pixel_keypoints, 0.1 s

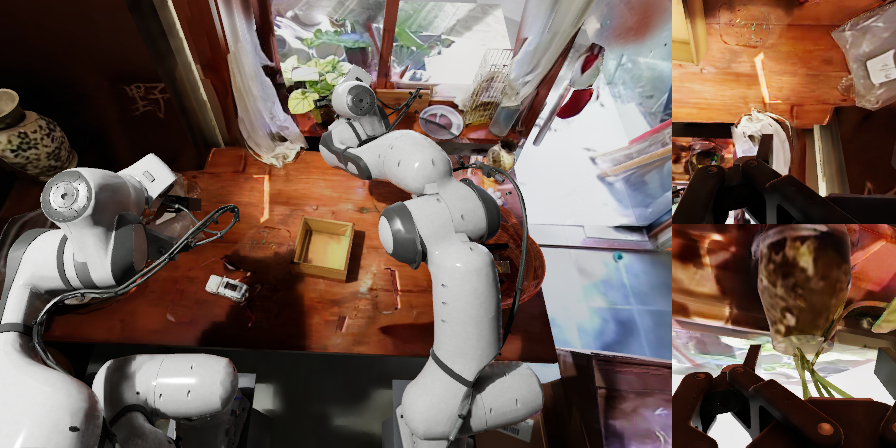R -9 -382 1265, -19 -30 93, -96 24 -12, 89. L -345 -41 883, 2 -2 100, -100 -4 2, 89. Camera 1156, 0 -48 -88

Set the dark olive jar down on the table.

R505309499514302499480314499
